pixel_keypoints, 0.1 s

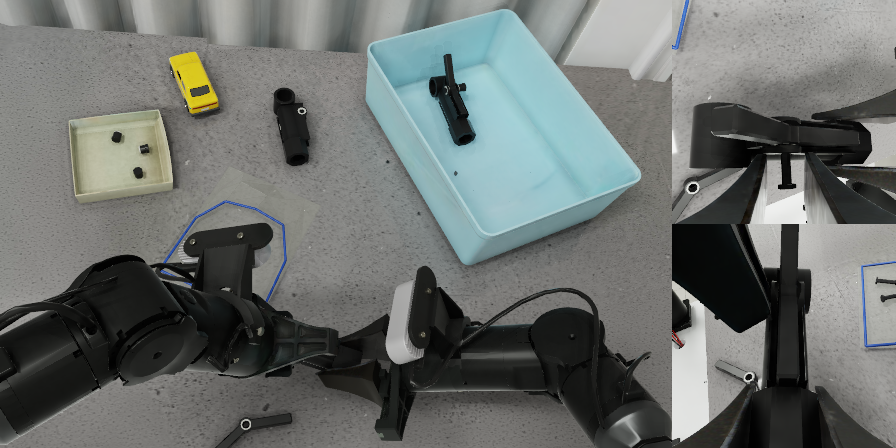R 6 137 633, -90 13 41, 22 -67 70, 30. L -50 115 595, 37 28 89, 93 -8 -36, 17. Camera 714, 11 -50 -86

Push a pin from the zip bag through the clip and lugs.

R626697502506714522511689488 L371686483458706487426706485
